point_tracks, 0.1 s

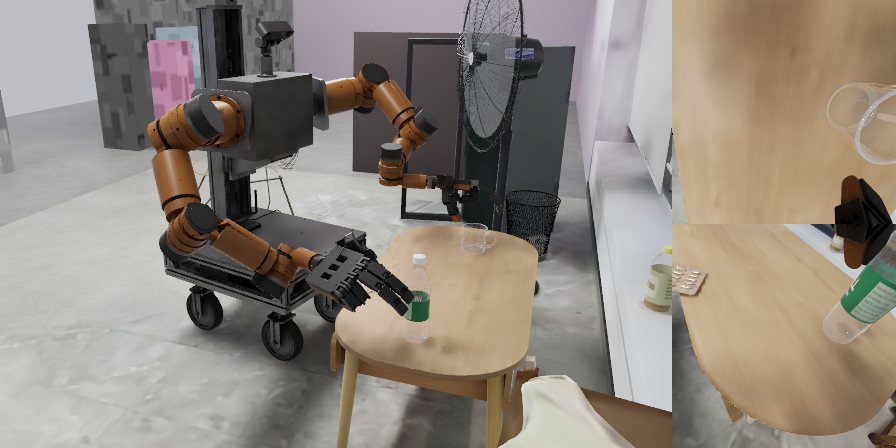R 127 171 1479, 72 52 46, -10 -57 82, 121, tips -94 -57 161, -157 -183 140, -133 -206 137, -37 -91 43, -19 -109 35. L 461 -24 2061, 4 98 -17, 88 5 48, 128, tips -95 54 163, -162 190 136, -138 213 133, -37 90 43, -18 109 35. Base. Camera 805, 0 -94 -34
0: (353.0, 268.8, 1.424)
1: (391.9, 311.8, 1.421)
2: (382.2, 274.3, 1.536)
3: (-0.094, -0.057, 0.161)
4: (-0.157, -0.183, 0.140)
5: (-0.133, -0.206, 0.137)
6: (-0.037, -0.091, 0.043)
7: (-0.019, -0.109, 0.035)
10: (465.7, 183.6, 2.082)
11: (484.4, 218.2, 2.096)
12: (451.8, 215.8, 2.025)
13: (-0.095, 0.054, 0.163)
14: (-0.162, 0.190, 0.136)
15: (-0.138, 0.213, 0.133)
16: (-0.037, 0.090, 0.043)
17: (-0.018, 0.109, 0.035)
base: (0.000, 0.000, 0.000)

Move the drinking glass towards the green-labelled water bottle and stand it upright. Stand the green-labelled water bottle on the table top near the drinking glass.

0: (366.2, 268.8, 1.434)
1: (404.9, 311.3, 1.431)
2: (394.3, 274.3, 1.545)
4: (-0.156, -0.183, 0.141)
7: (-0.019, -0.109, 0.034)
10: (465.6, 191.9, 2.092)
11: (484.2, 226.3, 2.107)
12: (451.9, 224.3, 2.036)
13: (-0.094, 0.054, 0.163)
17: (-0.019, 0.109, 0.035)
base: (0.000, 0.000, -0.002)
